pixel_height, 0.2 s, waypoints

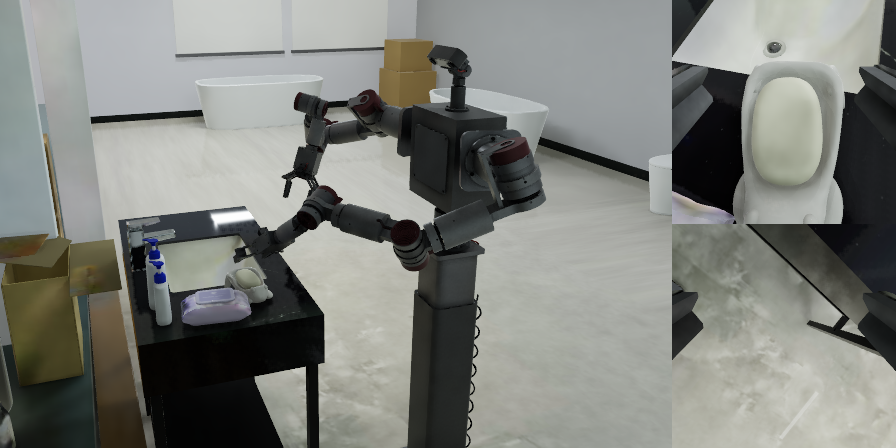R -145 731 2225, -28 95 -11, -85 -19 49, 82. L -253 742 1747, -53 57 62, 80 9 59, 77. Camera 859, 0 34 94, 100 0 0

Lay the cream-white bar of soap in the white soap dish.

R296203128500500500500 L250255128499500500501
